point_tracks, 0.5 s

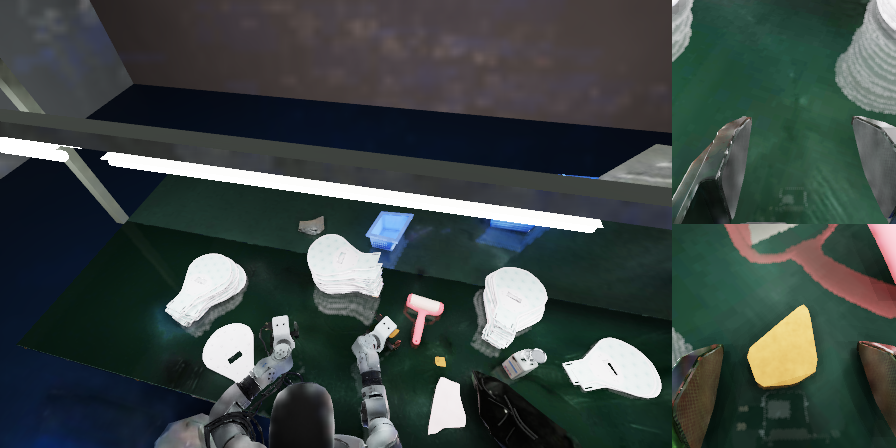R 193 390 1104, 64 2 77, 61 59 -53, 73. L -171 346 1060, -9 -29 95, 99 -12 5, 59. Camera 1107, -3 -65 -76
0: (371.8, 343.1, 1.012)
1: (381.5, 324.1, 1.129)
2: (399.9, 344.3, 1.080)
10: (283.2, 349.1, 0.946)
11: (297.4, 324.0, 1.063)
12: (274.3, 327.1, 1.058)

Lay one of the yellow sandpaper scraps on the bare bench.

0: (370.3, 342.8, 1.014)
1: (383.4, 328.2, 1.121)
2: (393.9, 339.1, 1.094)
10: (283.2, 349.1, 0.946)
11: (297.7, 324.0, 1.063)
12: (274.1, 327.1, 1.058)
